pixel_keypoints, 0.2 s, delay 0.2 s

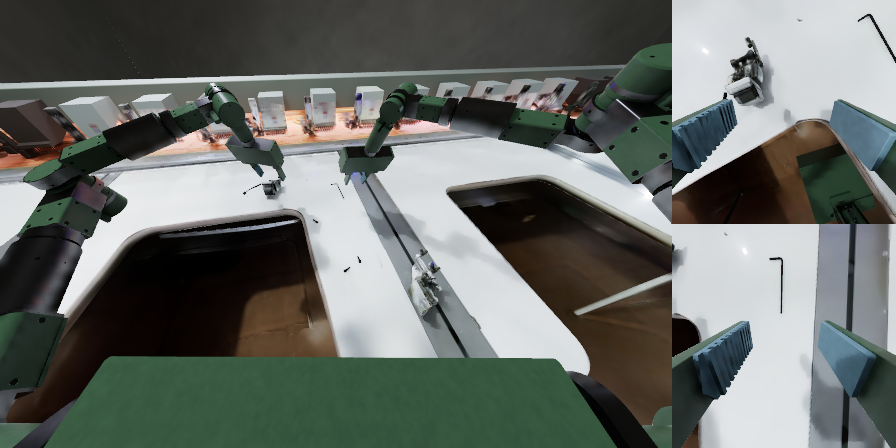R 68 -160 687, -20 34 92, 96 -13 26, 58. L -237 -182 691, 12 39 91, 95 21 -21, 86. Base. Head 0 46. Camera 1283, 0 -69 -72

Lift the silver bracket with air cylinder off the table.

R560414422531450415547451424 L438400405466439426441433422 B500500500 E500499
